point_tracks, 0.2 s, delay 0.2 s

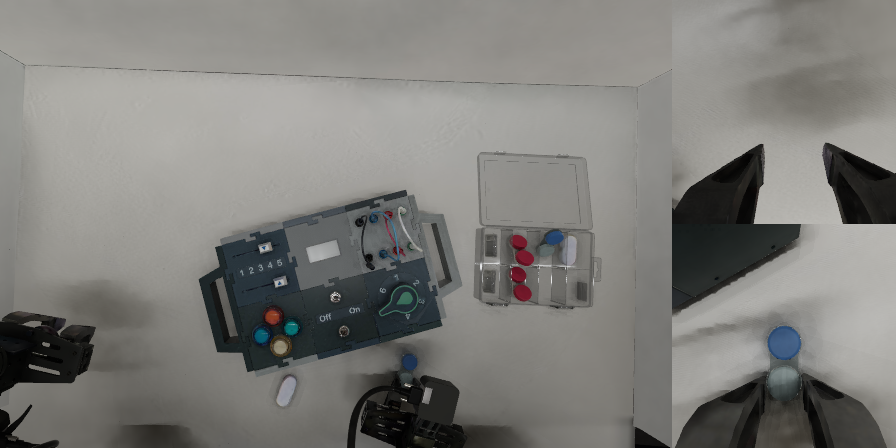R 120 275 605, 8 -30 95, 96 26 0, 26. L -381 150 507, -3 3 100, -96 -27 -2, 39. Camera 631, 2 -3 -100
0: (415.1, 445.6, 0.491)
1: (392.7, 379.5, 0.605)
2: (418.3, 386.5, 0.605)
10: (-4.8, 356.3, 0.388)
11: (53.4, 322.2, 0.507)
12: (93.4, 332.8, 0.508)

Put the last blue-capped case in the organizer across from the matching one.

0: (425.7, 453.0, 0.452)
1: (416.3, 380.4, 0.564)
2: (436.7, 388.0, 0.559)
10: (-4.7, 356.5, 0.388)
11: (53.4, 322.2, 0.507)
12: (93.6, 332.9, 0.508)
